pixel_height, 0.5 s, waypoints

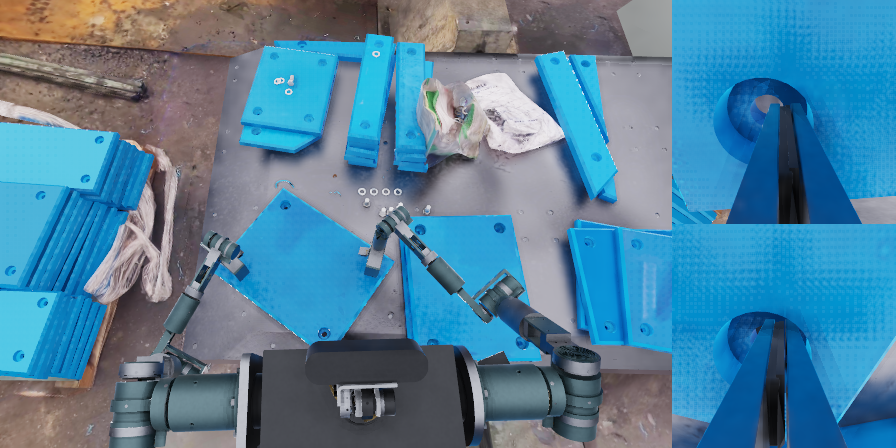R 135 1355 382, -1 100 -5, 27 5 96, 0. L -337 1349 356, 0 100 -3, 76 -2 -65, 0. Camera 1396, 0 93 36, 100 -1 0

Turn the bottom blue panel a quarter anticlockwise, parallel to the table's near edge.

R374260042500501500500 L234271047499498500500
